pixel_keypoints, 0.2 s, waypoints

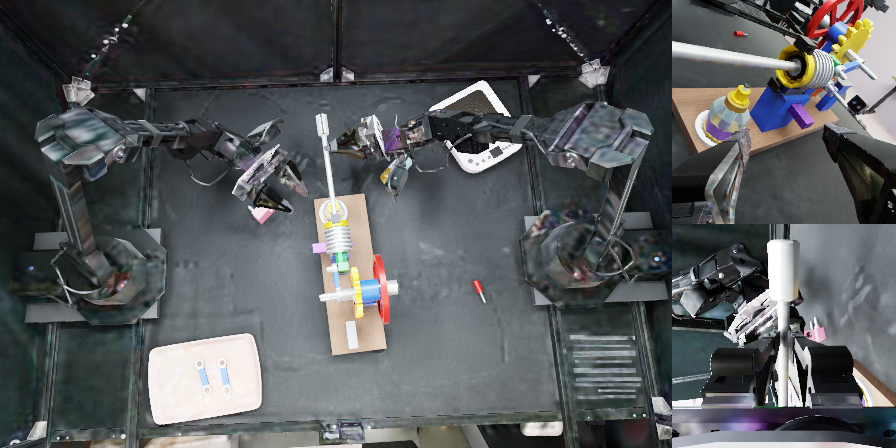R -10 -149 996, -96 19 22, 26 19 95, 6. L -82 -50 989, 80 60 0, -43 57 -70, 54. Camera 1053, 0 -23 -97

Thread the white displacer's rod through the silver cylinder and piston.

R555374500494392503497397497 L411407500449478498469447502
